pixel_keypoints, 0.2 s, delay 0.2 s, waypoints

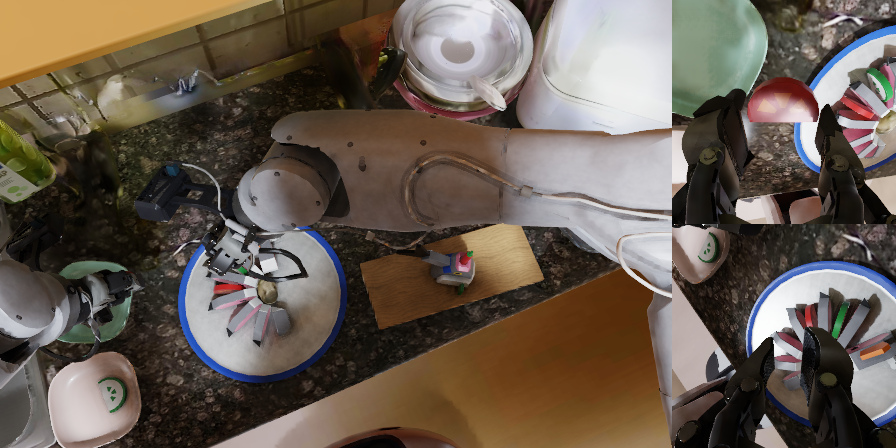R -165 49 687, -55 43 72, 27 -72 64, 21. L -306 96 722, 10 3 99, 85 -53 -7, 49. Camera 812, 0 -33 -94

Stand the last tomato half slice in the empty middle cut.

R427472471369552452387522466 L247627463315592465300598466
